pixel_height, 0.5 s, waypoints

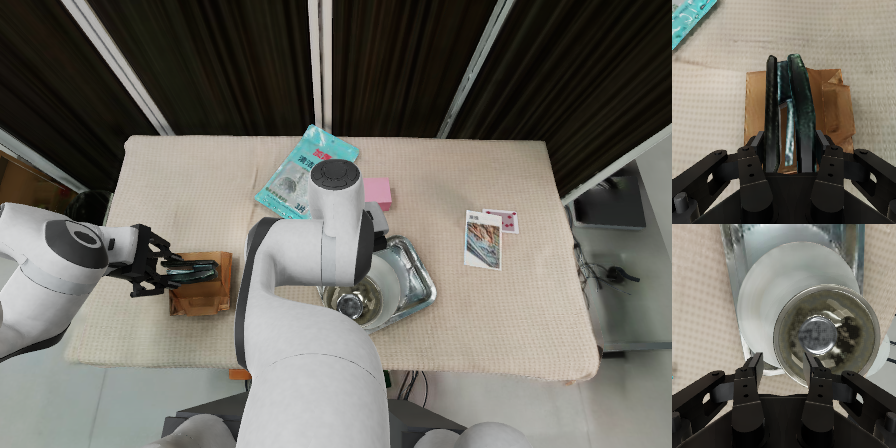R 13 767 198, 4 99 -16, 30 -17 -94, 40. L -351 779 193, 43 90 2, 4 0 -100, 46. Camera 877, 1 93 37, 100 -1 0

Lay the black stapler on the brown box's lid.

R345269100501495498499 L174271093500500501460
